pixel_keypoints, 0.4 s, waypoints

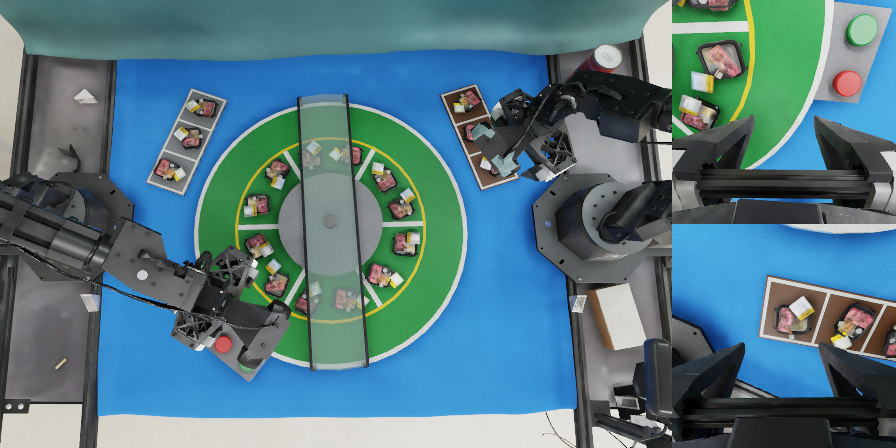R 320 -124 765, 1 24 97, -51 -84 22, 67. L -175 125 695, 1 24 97, -51 83 -21, 55. Camera 795, 0 -23 -97

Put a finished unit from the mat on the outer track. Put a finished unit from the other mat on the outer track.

R709349500692426500663368500 L362531535372584528396521531
